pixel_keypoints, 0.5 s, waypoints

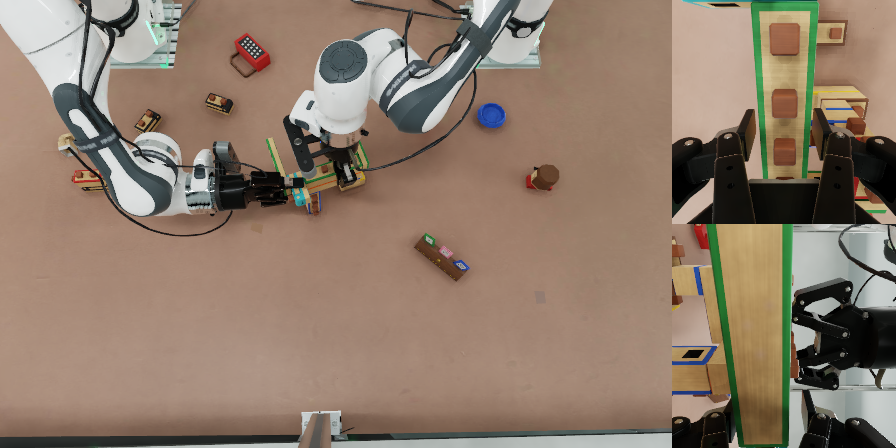R -75 -76 942, 100 -7 3, 0 -30 -95, 52. L 4 -115 968, -2 33 94, -34 -89 31, 48. Camera 1050, 2 -32 -95

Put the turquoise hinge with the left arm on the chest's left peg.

R403454500461458499458441505 L504379499499402498508438500
